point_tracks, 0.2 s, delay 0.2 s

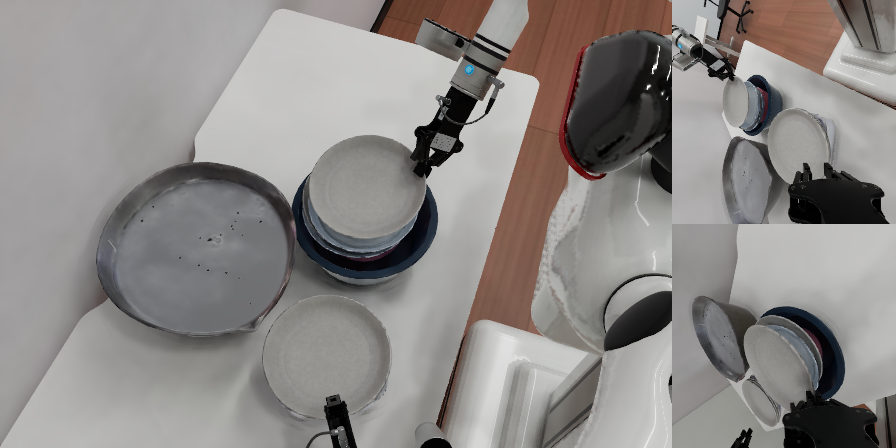R 137 -84 1049, -42 84 35, 76 12 64, 4. L 1 243 850, -12 -22 97, 21 95 24, 25. Camera 1023, 0 -52 -86
0: (459.6, 102.6, 1.007)
1: (417.4, 169.6, 1.041)
2: (427.5, 172.2, 1.056)
10: (349.9, 467.5, 0.734)
11: (340.3, 429.0, 0.855)
12: (333.0, 398.3, 0.845)

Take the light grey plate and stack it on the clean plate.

0: (424.0, 105.7, 0.952)
1: (378.1, 174.0, 0.990)
2: (388.7, 177.8, 1.000)
10: (301.8, 410.7, 0.722)
11: (304.4, 381.6, 0.844)
12: (295.6, 348.6, 0.834)
